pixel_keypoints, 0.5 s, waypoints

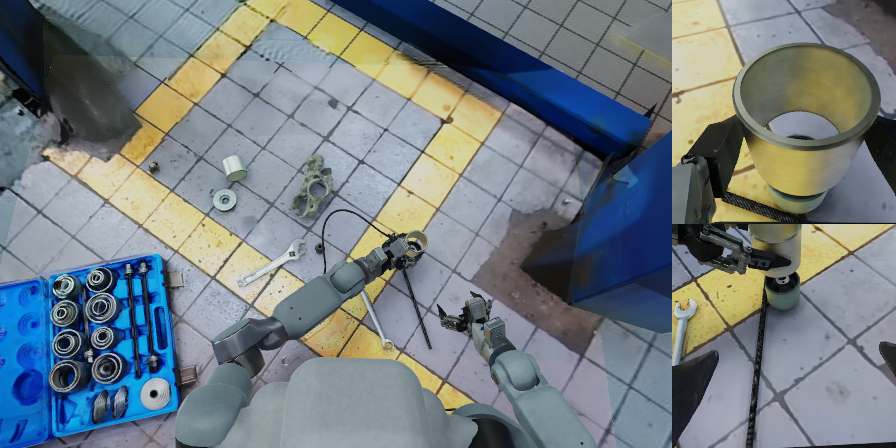R 325 204 1388, -27 -44 86, 94 -32 13, 101. L 241 60 1523, 72 -30 62, 56 78 -27, 69. Camera 1577, 1 -33 -94

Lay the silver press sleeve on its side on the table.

R639650500596622500637598500 L554549497585538501575519493
